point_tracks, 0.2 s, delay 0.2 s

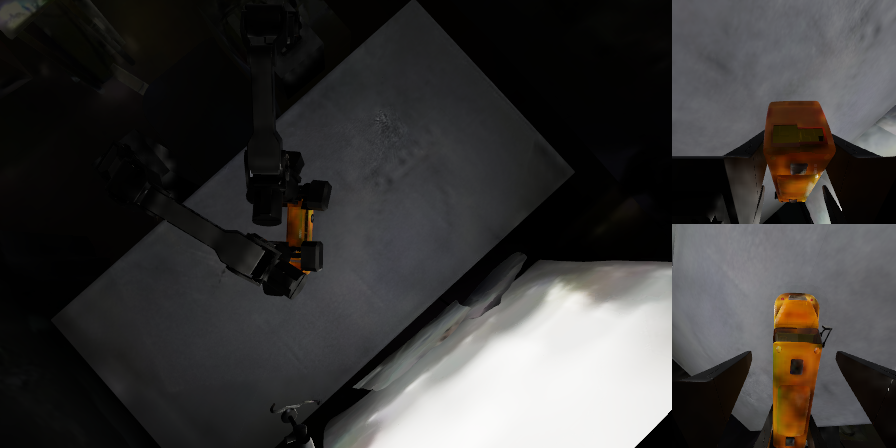R -93 59 1246, 35 -5 93, -93 -4 35, 86. L -83 -44 1263, 29 32 90, 94 10 -34, 38. Camera 1363, 0 -6 -100
0: (270.1, 256.0, 1.134)
1: (316.6, 251.6, 1.228)
2: (273.8, 249.0, 1.265)
10: (279.6, 184.5, 1.154)
11: (311.6, 205.7, 1.253)
12: (288.3, 203.5, 1.272)

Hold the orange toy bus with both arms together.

0: (274.2, 255.1, 1.150)
1: (314.5, 250.7, 1.248)
2: (282.0, 248.3, 1.277)
10: (279.6, 184.5, 1.154)
11: (303.8, 205.0, 1.259)
12: (295.8, 204.2, 1.266)
